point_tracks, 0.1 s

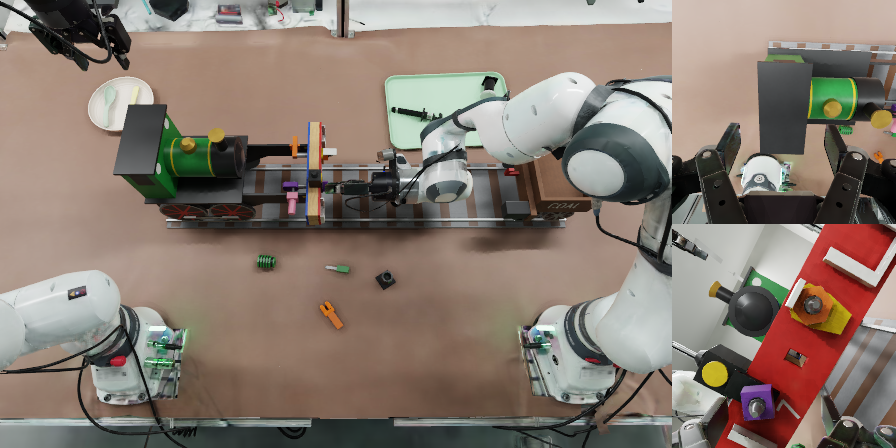R -24 -90 999, -100 2 1, 1 -17 99, 76. L -426 -293 738, 1 36 93, 100 -3 0, 70. Camera 1039, -1 -35 -94
0: (374.2, 187.2, 0.998)
1: (325.7, 189.8, 0.952)
2: (326.9, 186.9, 1.047)
10: (64.2, 10.0, 0.626)
11: (130.4, 64.9, 0.738)
12: (81.8, 66.4, 0.738)

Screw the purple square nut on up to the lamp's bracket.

0: (377.5, 185.9, 0.985)
1: (328.4, 188.3, 0.940)
2: (329.5, 183.9, 1.033)
10: (64.3, 10.2, 0.626)
11: (130.5, 65.0, 0.738)
12: (81.7, 66.5, 0.737)
